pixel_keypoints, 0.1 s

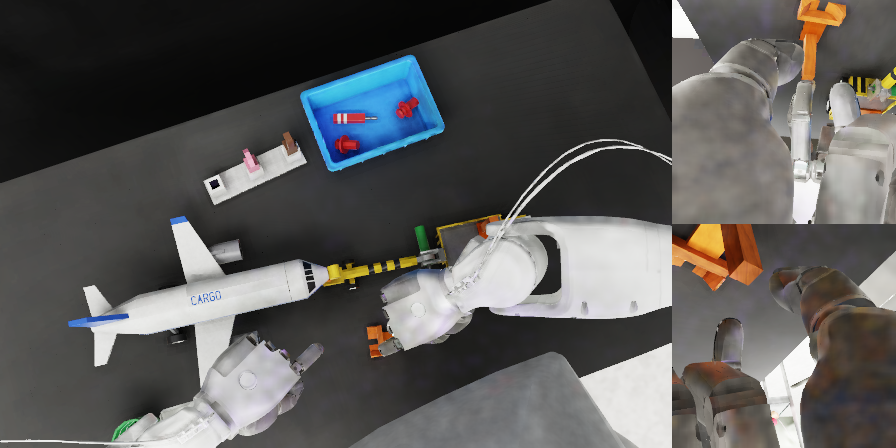R 105 161 905, -1 34 94, 99 -10 5, 28, tips -43 -80 196, -38 -115 195, -19 -80 96, 0 -82 92, 20 -87 81. L -44 195 841, 33 9 94, 38 -92 -4, 25, tips -43 83 195, -40 115 196, -17 78 100, 1 80 93, 21 83 84. Camera 998, 0 -20 -98

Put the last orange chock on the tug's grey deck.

R589645502561672503597664502i500500500l500500500 L428740500474694500459745500t500501500i500499500m500500500
